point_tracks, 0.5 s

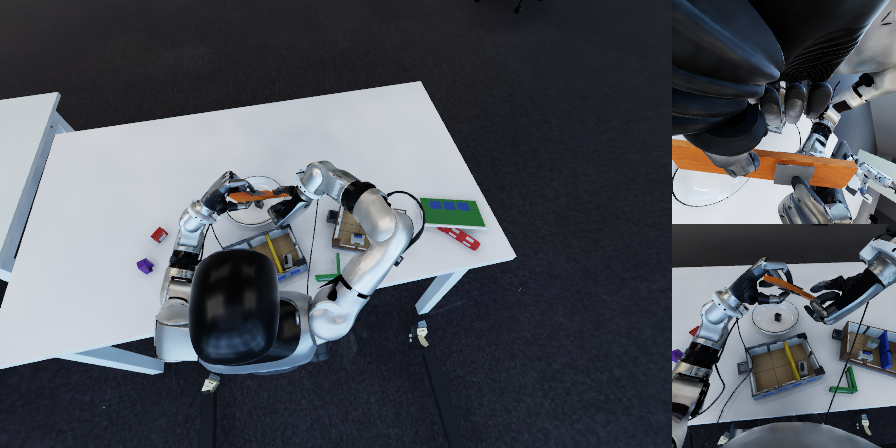R -144 -56 743, -78 -35 52, 19 -92 -33, 27, tips -12 -77 133, -12 -117 132, 0 -81 80, 14 -82 76, 29 -85 72. L -189 -65 723, 98 16 13, 20 -90 -39, 13, tips -4 80 131, -8 106 130, 0 80 79, 14 84 74, 31 84 74. Camera 831, 0 -50 -87
0: (312.6, 217.4, 0.680)
1: (273.5, 209.5, 0.751)
2: (276.0, 190.5, 0.735)
3: (-0.012, -0.077, 0.133)
4: (-0.012, -0.117, 0.132)
5: (0.000, -0.081, 0.080)
6: (0.014, -0.082, 0.076)
7: (0.029, -0.085, 0.072)
10: (199.1, 186.3, 0.708)
11: (254.1, 189.0, 0.717)
12: (252.7, 202.3, 0.730)
13: (-0.004, 0.080, 0.131)
14: (-0.008, 0.106, 0.130)
15: (0.000, 0.080, 0.079)
16: (0.014, 0.084, 0.074)
17: (0.031, 0.084, 0.074)

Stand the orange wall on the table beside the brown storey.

0: (307.1, 214.2, 0.685)
1: (268.5, 205.9, 0.755)
2: (271.2, 187.1, 0.739)
3: (-0.012, -0.078, 0.133)
4: (-0.012, -0.116, 0.131)
10: (199.1, 186.3, 0.708)
11: (253.9, 191.6, 0.720)
12: (253.0, 199.8, 0.727)
13: (-0.004, 0.079, 0.131)
14: (-0.008, 0.105, 0.129)
